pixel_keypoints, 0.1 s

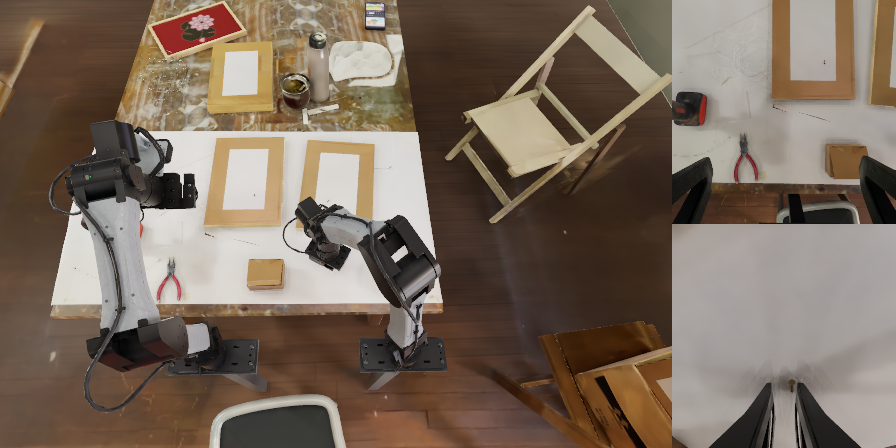R -24 107 1056, -4 45 89, 88 43 -18, 17. L -344 -61 800, -2 0 100, 100 -4 2, 98. Camera 1002, 2 -47 -88

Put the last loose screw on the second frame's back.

R492535510485557509499567507 L307448500
